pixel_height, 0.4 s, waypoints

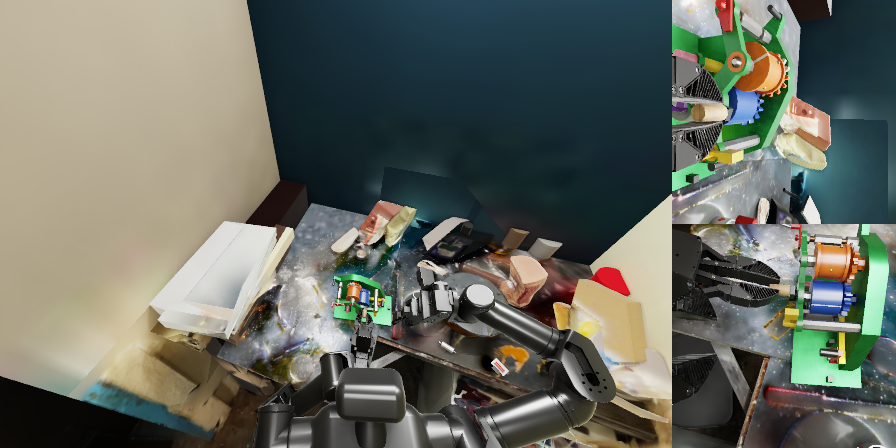R 225 925 421, -31 94 16, 95 32 -7, 30. L 110 1031 491, 15 26 95, 99 -1 -16, 16. Camera 1192, 0 71 70, 100 0 0

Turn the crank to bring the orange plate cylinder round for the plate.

R400322268500500500501 L362316162500500501484
